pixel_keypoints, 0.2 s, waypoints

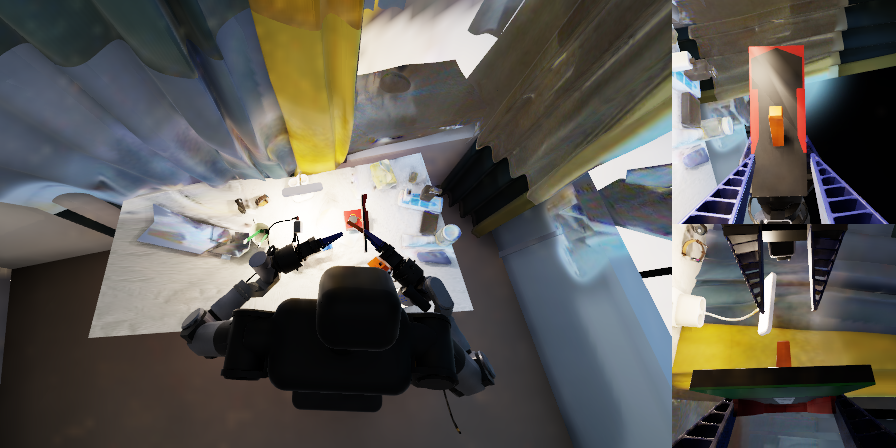R 101 32 1064, -77 -63 11, -4 -13 -99, 72. L 14 35 1061, 88 -47 2, -4 -12 -99, 49. Camera 1297, 1 -30 -95

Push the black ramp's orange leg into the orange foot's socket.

R556547502528515482530513521 L471542502502516499502519508
